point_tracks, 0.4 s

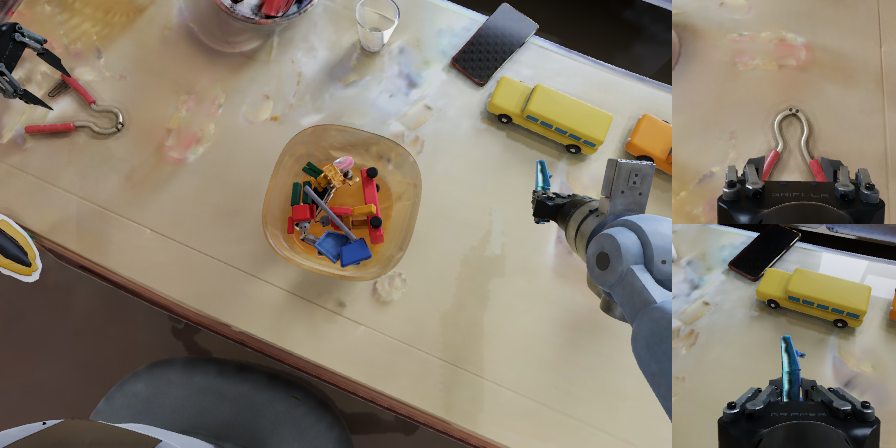R 312 -45 804, 3 -27 96, 99 11 0, 20. L -456 -219 872, 37 37 85, -32 91 -25, 63. Camera 869, 2 -27 -96
0: (574.4, 214.9, 0.689)
1: (529.3, 192.9, 0.804)
2: (555.6, 195.9, 0.804)
10: (-10.6, 42.1, 0.769)
11: (45.9, 112.1, 0.861)
12: (68.5, 69.1, 0.882)

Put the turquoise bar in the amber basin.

0: (512.9, 192.6, 0.683)
1: (461.5, 177.0, 0.793)
2: (477.5, 170.4, 0.796)
10: (-10.6, 42.1, 0.769)
11: (45.7, 112.4, 0.861)
12: (68.7, 68.8, 0.882)
